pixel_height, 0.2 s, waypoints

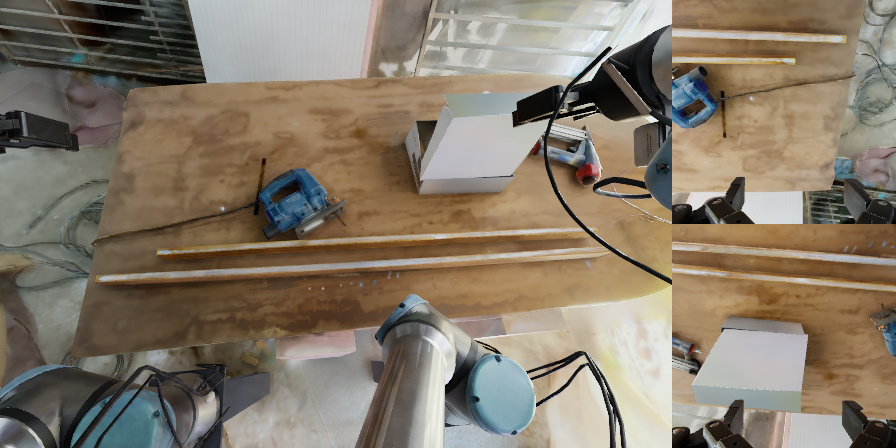R 320 327 325, -2 88 48, -99 5 -13, 88. L -388 345 265, -5 88 48, -100 -1 -8, 88. Camera 766, 4 91 41, 100 -4 0

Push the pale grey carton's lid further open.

R549106445495480492500
